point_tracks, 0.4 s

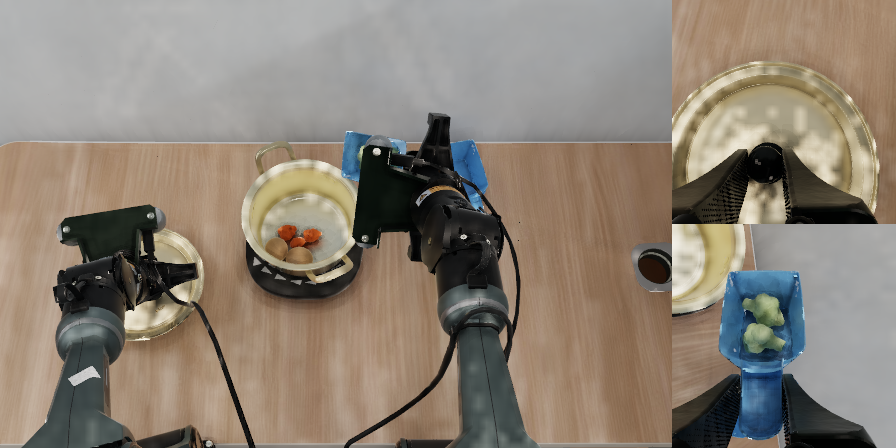R 92 -62 900, -14 -33 93, 11 -94 -32, 25. L -257 67 966, -9 -2 100, 98 -16 8, 22. Camera 976, 0 -44 -90
0: (438.8, 202.4, 0.788)
1: (409.8, 190.2, 0.907)
2: (415.2, 154.1, 0.893)
10: (118.7, 285.6, 0.847)
11: (153.6, 273.1, 0.968)
12: (121.0, 278.6, 0.965)

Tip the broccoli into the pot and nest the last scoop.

0: (399.7, 226.1, 0.797)
1: (375.6, 185.8, 0.905)
2: (373.4, 171.2, 0.895)
10: (118.6, 285.5, 0.847)
11: (145.0, 274.4, 0.967)
12: (129.5, 277.0, 0.965)
